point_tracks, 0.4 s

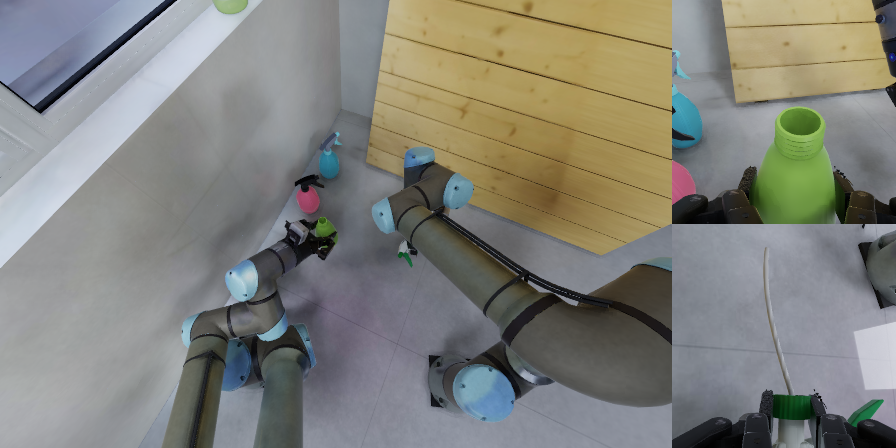R 251 78 872, 13 81 57, -41 57 -71, 28. L -30 15 808, 56 -36 75, 76 57 -30, 56. Camera 965, -4 -42 -91
0: (416.5, 217.4, 0.803)
1: (416.4, 243.7, 0.889)
2: (413.3, 253.2, 0.855)
10: (299.0, 246.3, 0.718)
11: (335.8, 236.7, 0.796)
12: (316.3, 221.8, 0.819)

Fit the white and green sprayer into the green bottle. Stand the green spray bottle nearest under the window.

0: (392.0, 192.3, 0.741)
1: (386.2, 232.3, 0.791)
2: (387.3, 234.9, 0.771)
10: (299.0, 246.4, 0.718)
11: (330.7, 232.8, 0.802)
12: (321.3, 225.7, 0.813)
